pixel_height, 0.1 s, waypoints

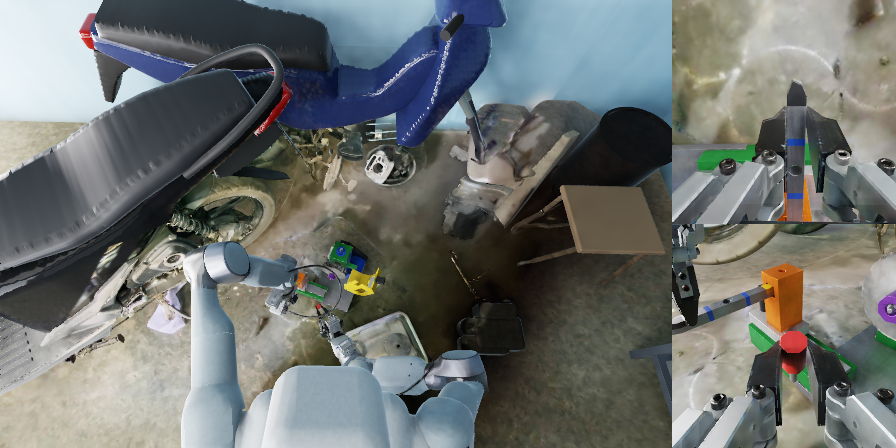R -53 1416 343, -49 31 82, 86 0 51, 16. L -175 1433 358, -4 100 -8, -93 -1 38, 12. Camera 1557, 1 90 44, 100 -1 0

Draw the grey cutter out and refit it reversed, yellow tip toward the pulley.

R319307141500500500484 L289300123500500499488
